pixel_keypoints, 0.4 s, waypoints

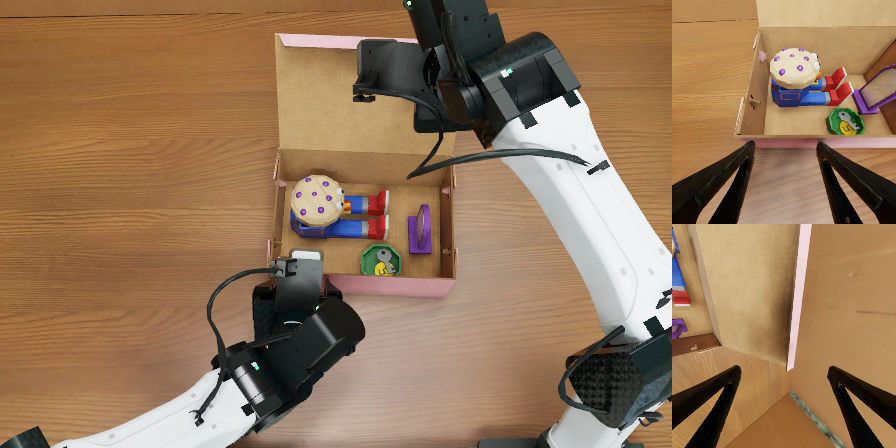R 119 -190 716, 2 -35 94, -2 -94 -35, 88. L -47 83 838, 4 -49 87, 100 6 -1, 61. Camera 902, 0 -35 -94

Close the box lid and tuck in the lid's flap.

R620253509600332505605185524 L457677500493594500439589500
